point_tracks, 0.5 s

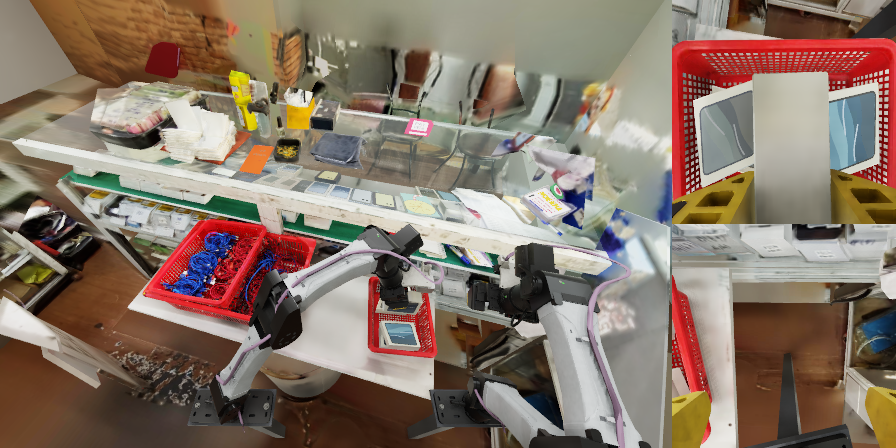R 399 206 689, 7 38 92, 97 18 -15, 85. L 175 198 746, 39 67 63, -8 71 -70, 35. Camera 858, 0 -66 -75
0: (519.8, 299.4, 0.579)
1: (472.1, 300.8, 0.697)
2: (515.9, 309.8, 0.681)
10: (388.2, 272.0, 0.670)
11: (400.8, 305.5, 0.727)
12: (399.1, 287.7, 0.765)

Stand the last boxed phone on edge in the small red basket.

0: (519.4, 299.1, 0.580)
1: (471.9, 300.6, 0.698)
2: (515.7, 309.2, 0.683)
10: (391.4, 278.3, 0.683)
11: (402.4, 306.7, 0.750)
12: (401.1, 294.0, 0.775)
